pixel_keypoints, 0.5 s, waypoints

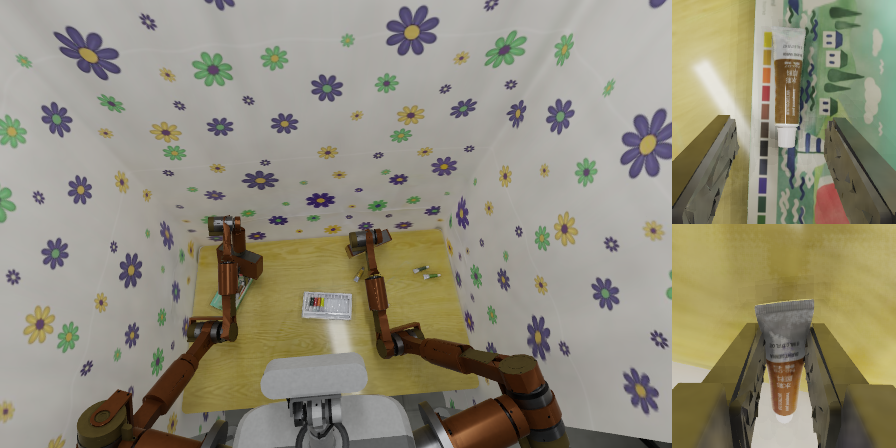R 106 95 1299, -9 20 98, -92 37 -16, 13. L -352 210 1234, -14 75 64, -93 -32 17, 31. Camera 1255, -1 -45 -89

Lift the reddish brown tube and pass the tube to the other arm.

R493556453492558457487561458 L405551500399580501413589499
